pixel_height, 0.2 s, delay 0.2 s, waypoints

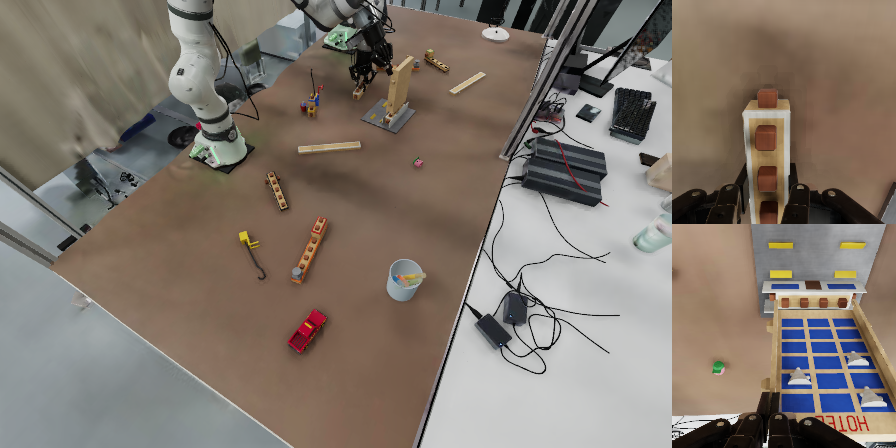R 198 614 1146, 49 81 -32, 55 0 84, 5. L 110 827 1392, -7 99 -15, 92 1 -39, 32. Camera 850, -1 82 58, 100 1 0

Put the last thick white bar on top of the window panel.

R390071236500501500495 L373073094500500500468
